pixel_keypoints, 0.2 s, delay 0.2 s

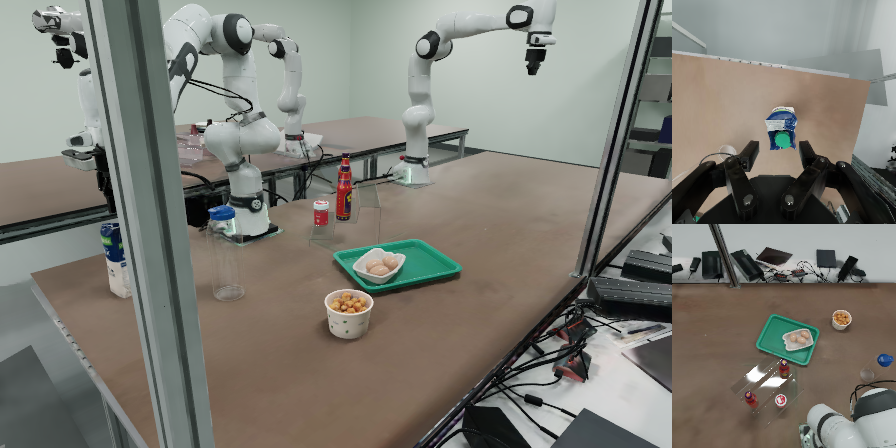R -565 -22 1156, -1 93 36, -79 -22 57, 64. Camera 614, 1 -93 -36

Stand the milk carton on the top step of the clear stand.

R280441511297511511278500510
